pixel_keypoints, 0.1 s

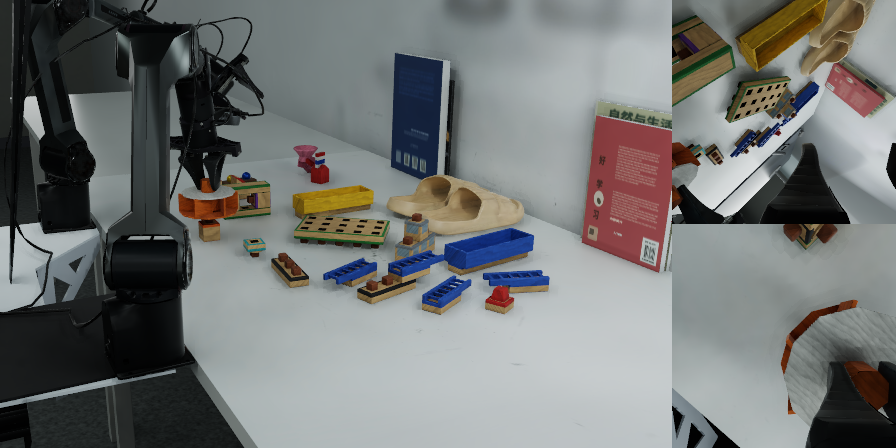R -226 -75 1360, 7 85 52, 95 11 -31, 24. L -171 -238 1515, 78 60 -18, 62 -77 12, 49. Camera 451, 1 -95 -30

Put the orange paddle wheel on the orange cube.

R362351502369442499379443505 L369271500426300500402343500
